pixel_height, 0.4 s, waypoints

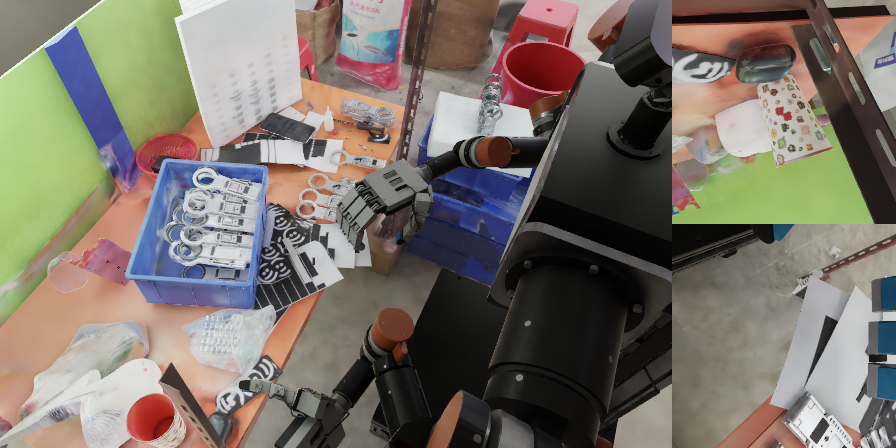R 113 984 686, -6 99 -10, 100 6 -5, 68, tips -100 -54 143, -119 -139 144, -90 -153 141, -63 -170 138. L -167 891 237, -84 33 42, -33 30 -90, 144, tips -105 35 147, -157 204 127, -127 222 126, -95 234 127. Camera 1039, 0 80 59, 100 0 0

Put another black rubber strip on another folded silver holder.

R366205057496504498502t500500500i500500500m500500500r500500500 Lt500500500i500500500
